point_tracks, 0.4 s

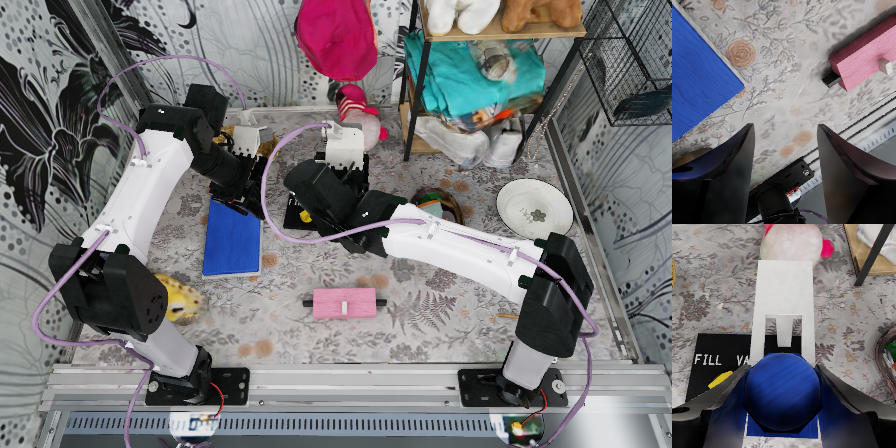R 15 -92 766, 8 -66 75, 100 5 -6, 42. L -160 -29 776, 45 33 83, 82 20 -53, 42. Camera 852, -3 -50 -86
0: (339.3, 215.9, 0.676)
1: (327.8, 175.1, 0.768)
2: (360.1, 176.5, 0.764)
10: (209.4, 183.7, 0.677)
11: (265.2, 212.2, 0.760)
12: (242.6, 206.4, 0.792)

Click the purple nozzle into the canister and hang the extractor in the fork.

0: (340.0, 214.8, 0.672)
1: (338.6, 173.9, 0.762)
2: (349.0, 174.4, 0.761)
10: (209.4, 183.7, 0.677)
11: (265.3, 212.3, 0.760)
12: (242.6, 206.5, 0.793)
